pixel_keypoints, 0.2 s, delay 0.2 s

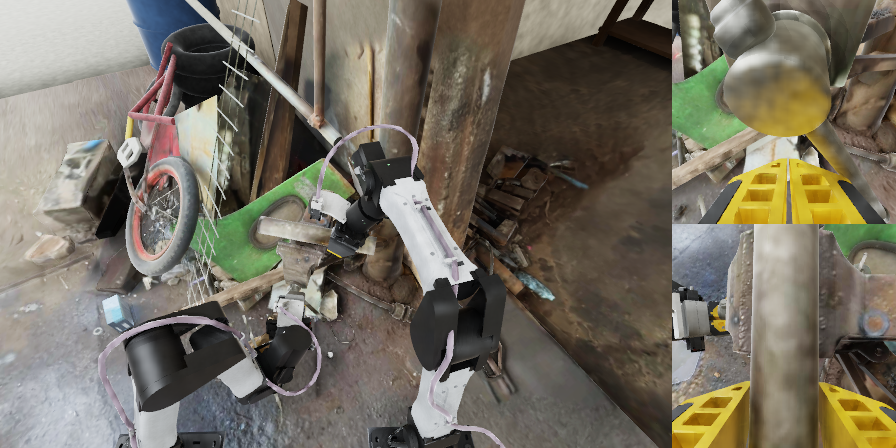R -1 32 726, -50 47 73, 22 -75 63, 39. L -100 201 829, 7 -53 84, 99 10 -2, 0. Camera 1204, 1 -63 -77

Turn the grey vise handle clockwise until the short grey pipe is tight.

R530481494497527510499516476 L471682466490619461482616464
